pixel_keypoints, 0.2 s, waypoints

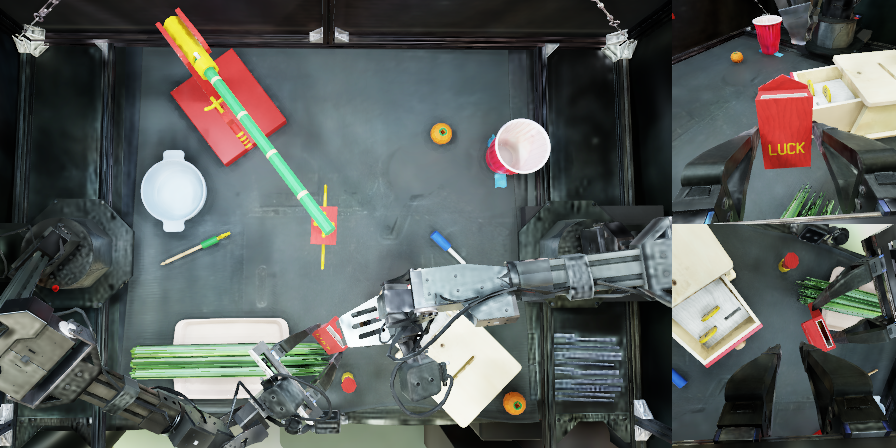R 57 163 787, -19 40 89, -93 21 -30, 17. L -17 197 847, 73 -59 35, 64 77 -3, 49. Camera 1005, 2 -6 -100

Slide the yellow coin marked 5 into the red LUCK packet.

R575627506560652505535657506 L435751500495685501485667499
